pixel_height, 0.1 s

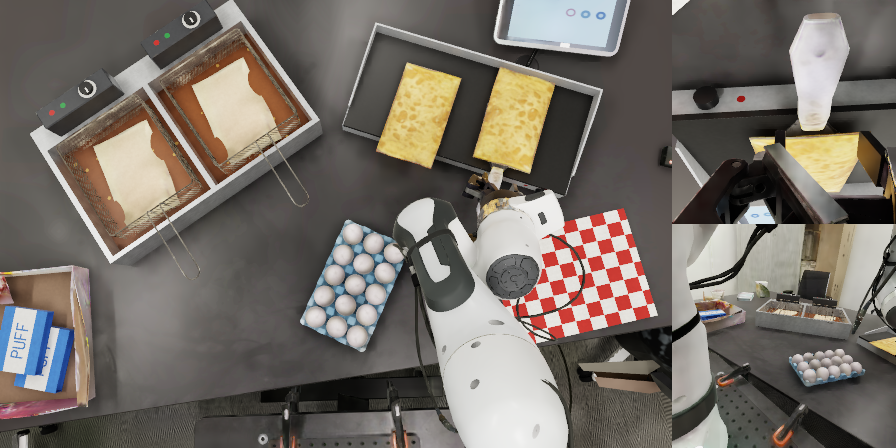R 273 968 206, 19 81 55, -93 -3 37, 57. Camera 1072, -5 99 13, 100 5 0

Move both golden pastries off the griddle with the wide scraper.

R494195141498517521499
